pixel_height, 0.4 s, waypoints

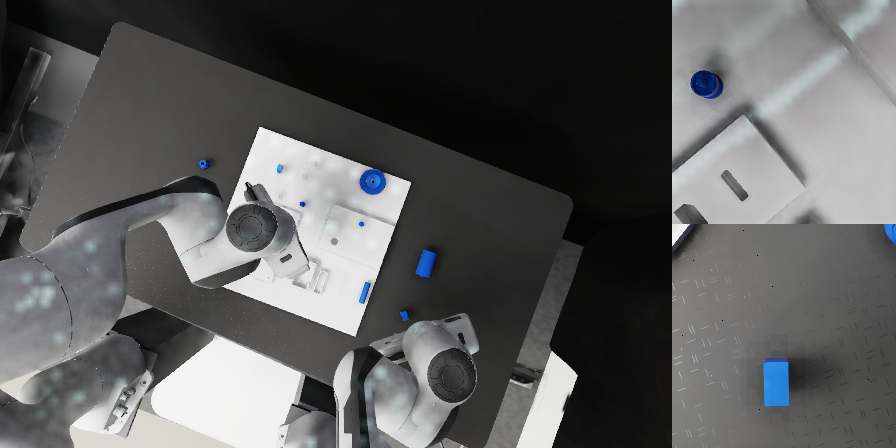R 165 820 -191, 3 100 -2, 95 -2 31, 60. L -118 823 22, 1 100 1, 49 0 -87, 15. Camera 910, 0 100 5, 100 0 0

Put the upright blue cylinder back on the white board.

R413335094502497503499 L309242085498500501485
